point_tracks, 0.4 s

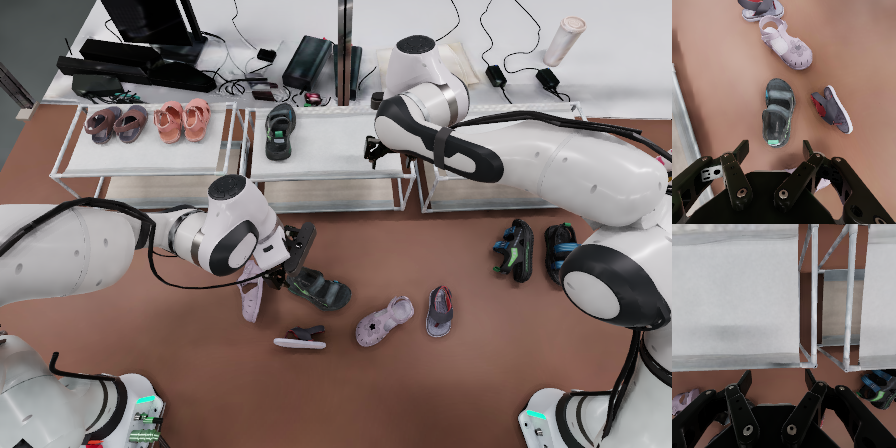R 144 -153 957, 0 46 89, 100 -3 1, 85. L -109 116 930, 25 52 82, -35 83 -43, 84. Camera 1012, 0 -46 -89
0: (397.1, 135.2, 0.850)
1: (370.6, 166.7, 0.956)
2: (410.5, 165.5, 0.957)
10: (275.7, 247.5, 0.832)
11: (285.3, 287.9, 0.908)
12: (301.5, 251.8, 0.953)

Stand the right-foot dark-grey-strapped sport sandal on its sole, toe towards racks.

0: (397.0, 134.5, 0.849)
1: (370.4, 165.9, 0.955)
2: (410.3, 164.8, 0.956)
10: (276.9, 247.7, 0.836)
11: (285.9, 288.2, 0.911)
12: (302.4, 252.2, 0.956)
